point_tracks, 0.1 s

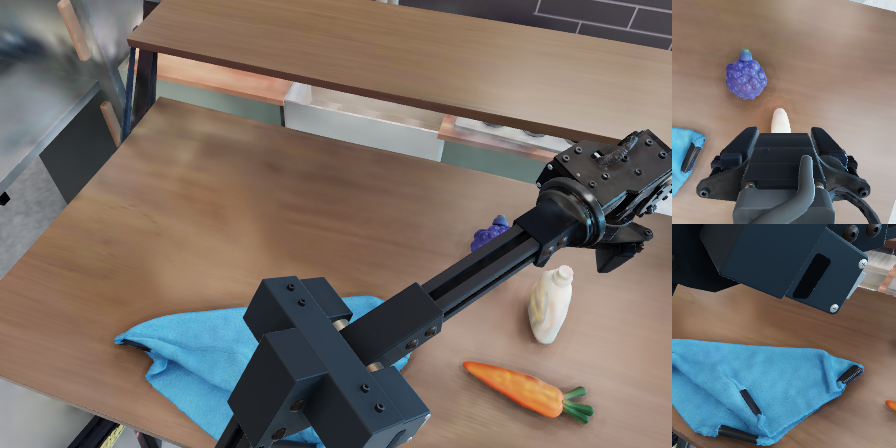R 225 29 540, 5 47 88, 99 8 -9, 52. Camera 556, 0 -62 -79
0: (624.3, 188.8, 0.433)
1: (534.2, 251.4, 0.543)
2: (613.1, 258.0, 0.536)

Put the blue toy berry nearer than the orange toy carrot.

0: (599.9, 165.7, 0.446)
1: (514.9, 225.6, 0.558)
2: (592.0, 232.1, 0.552)
